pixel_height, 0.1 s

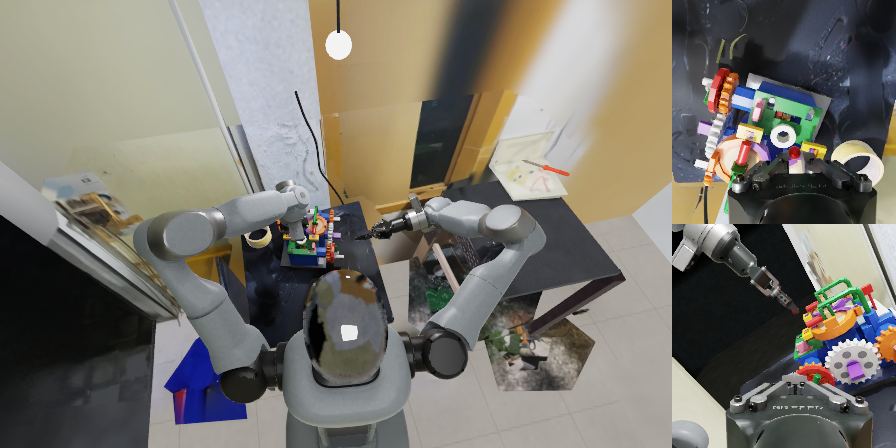R 53 1072 631, -95 26 -20, -3 52 85, 0. L -162 1055 641, -7 97 25, -97 0 -25, 15. Camera 1247, -2 84 54, 100 2 0

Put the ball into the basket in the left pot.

R359237186500500503500 L298234182500503500485
